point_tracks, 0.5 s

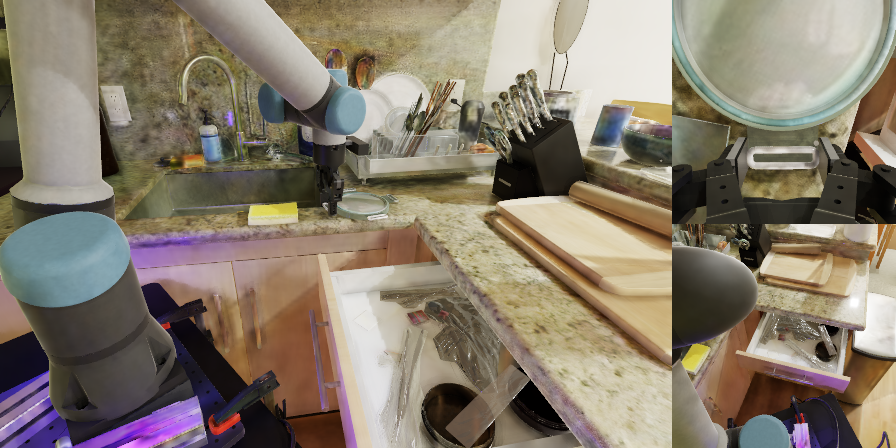R -18 -47 821, -2 89 45, 36 43 -83, 47. Camera 513, 0 -89 -46
0: (329.1, 157.1, 0.767)
1: (324.1, 199.9, 0.849)
2: (333.3, 210.2, 0.793)

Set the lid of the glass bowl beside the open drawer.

0: (328.0, 149.9, 0.763)
1: (322.3, 192.8, 0.851)
2: (333.2, 204.7, 0.783)
